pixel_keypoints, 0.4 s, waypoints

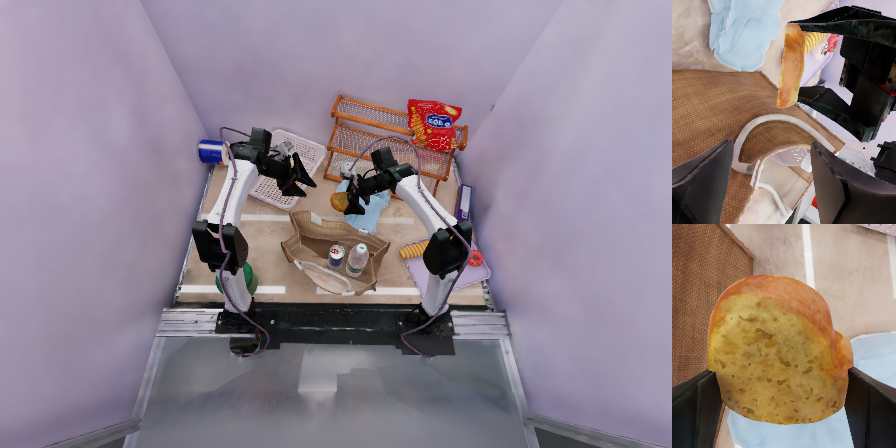R 37 -78 923, -84 24 49, 6 -85 52, 76. L -94 -117 859, 74 14 66, 64 -44 -63, 52. Camera 967, 5 -45 -89

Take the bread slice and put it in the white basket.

R536446499505479498504450487 L443433504482439499469456501
